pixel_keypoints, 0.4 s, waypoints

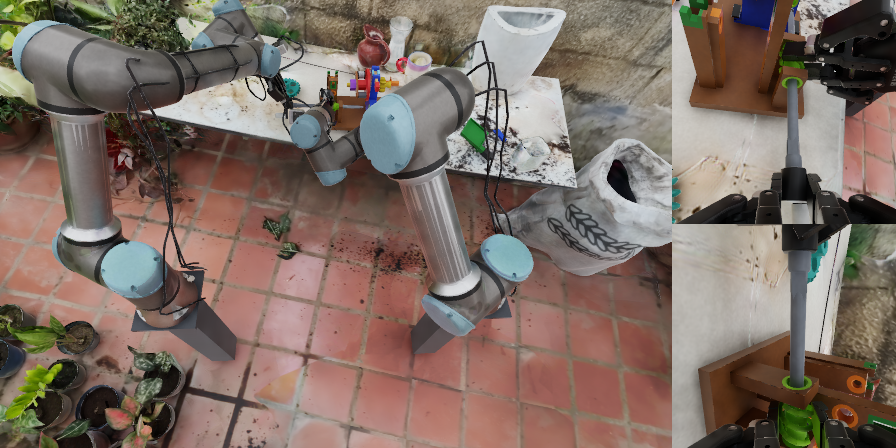R -13 -372 1205, 21 -48 85, 4 -87 -50, 30. L -155 -383 1197, 43 61 66, 3 72 -69, 23. Camera 944, 2 -50 -87

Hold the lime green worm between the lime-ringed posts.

R487339500496331494496321506 L436271502456323509456317496
